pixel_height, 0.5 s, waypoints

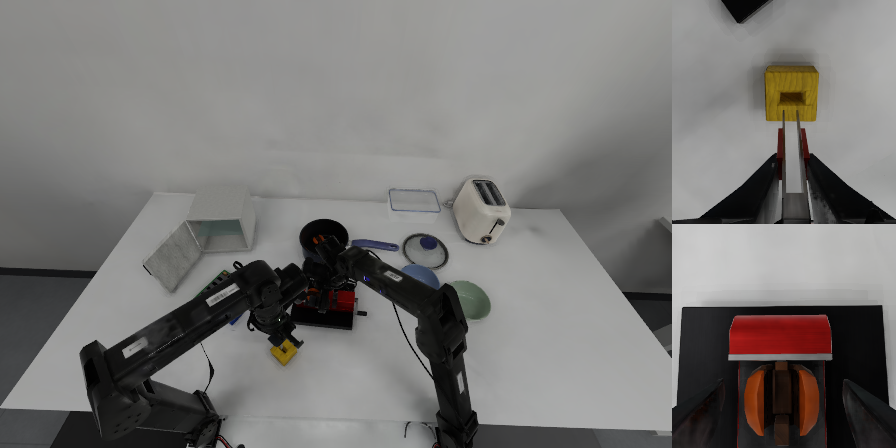R -45 766 416, -49 87 4, 10 1 100, 68. L -124 680 257, -1 100 0, 77 0 -64, 17. Camera 824, 2 73 68, 100 -3 0

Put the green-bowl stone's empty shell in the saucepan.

R313294057500500500467 L276335144500500500497
